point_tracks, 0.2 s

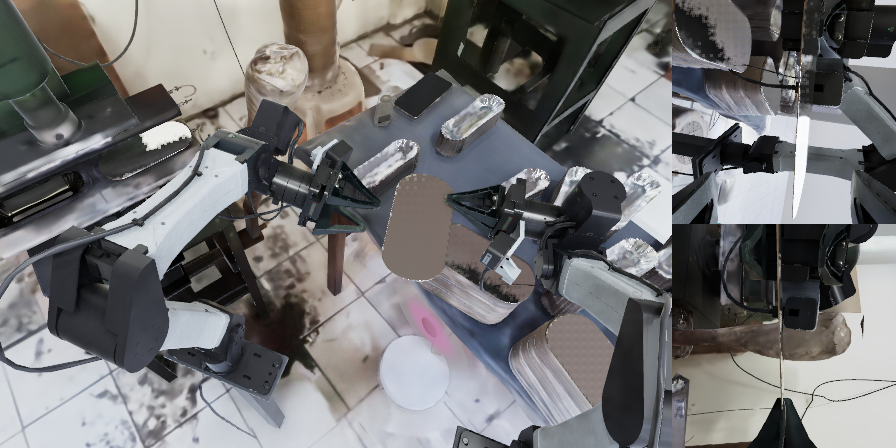R 183 -35 663, -96 -24 15, 0 -53 -84, 0. L 42 -16 648, 93 36 6, 25 -49 -83, 66. Camera 790, 0 -53 -85
0: (535.0, 220.0, 0.646)
1: (453.4, 205.3, 0.672)
2: (456.5, 197.7, 0.655)
10: (289.0, 184.4, 0.641)
11: (372.7, 198.2, 0.613)
12: (355.5, 227.5, 0.684)

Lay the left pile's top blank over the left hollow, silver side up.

0: (533.9, 219.8, 0.648)
1: (452.6, 205.5, 0.674)
2: (455.7, 197.7, 0.657)
10: (293.7, 185.7, 0.653)
11: (375.0, 191.4, 0.611)
12: (365.0, 222.3, 0.685)
